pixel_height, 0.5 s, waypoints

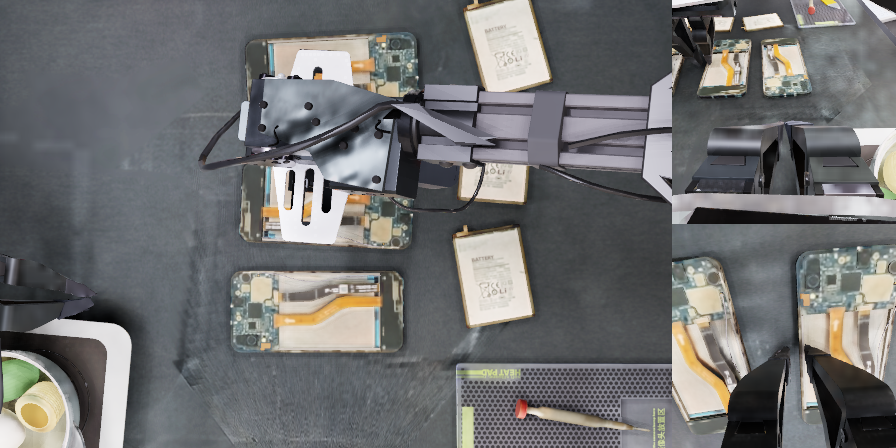R -18 851 73, 17 98 -2, -8 -1 -100, 10. L -221 782 -42, 86 49 -9, -10 1 -99, 0. Camera 865, -2 100 2, 100 2 0

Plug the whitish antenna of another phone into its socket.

R335167032500496499499 L080296082
